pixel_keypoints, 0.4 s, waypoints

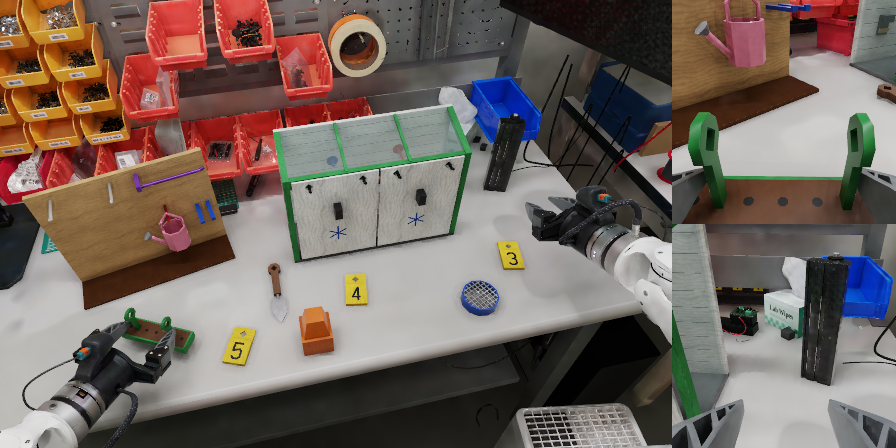R 385 -32 867, -25 -43 87, 96 -22 17, 46. L -329 190 823, 27 -43 86, 96 17 -21, 77. Camera 774, -3 -69 -73

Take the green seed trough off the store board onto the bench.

R750517500690480501718470500 L271739511331672515304661505
